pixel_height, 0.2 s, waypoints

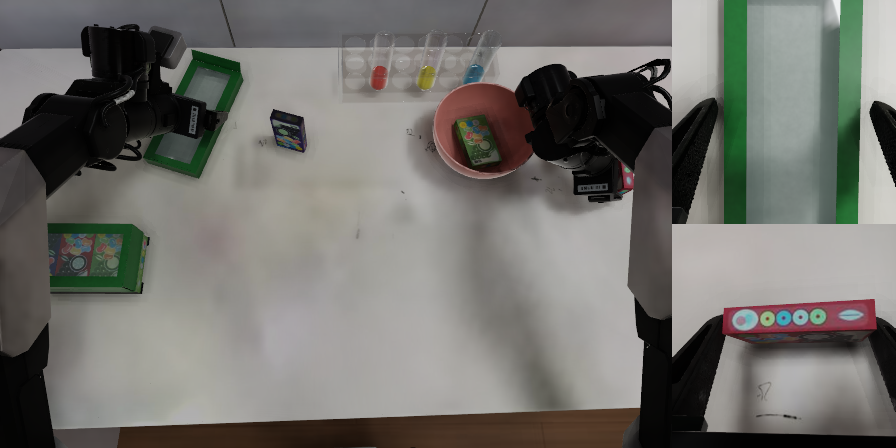R 411 586 279, 78 62 11, -6 25 -97, 86. L -222 589 378, 19 78 59, 95 0 -30, 97. Camera 622, 0 95 31, 100 0 0

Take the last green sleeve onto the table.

R616165035500500500496 L194112020498500500487
